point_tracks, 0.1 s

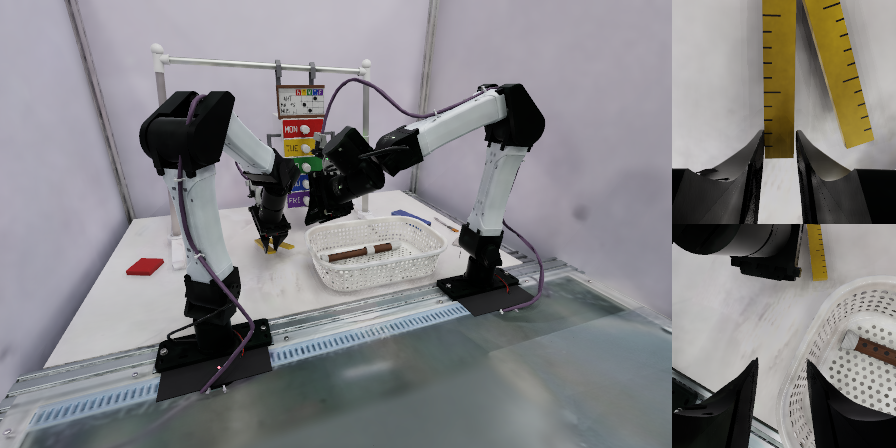R -48 -16 719, -68 22 70, 70 -12 71, 35. L -182 60 857, -30 60 74, 85 -18 49, 22. Camera 456, 0 -91 -40
0: (352.1, 203.3, 0.635)
1: (305.7, 218.4, 0.700)
2: (323.6, 215.8, 0.739)
10: (276.5, 218.8, 0.768)
11: (276.6, 244.3, 0.867)
12: (262.0, 247.5, 0.847)

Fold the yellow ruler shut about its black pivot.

0: (352.3, 203.0, 0.635)
1: (305.5, 218.1, 0.699)
2: (323.8, 215.5, 0.739)
10: (280.0, 222.4, 0.787)
11: (275.5, 245.7, 0.884)
12: (268.8, 247.6, 0.874)
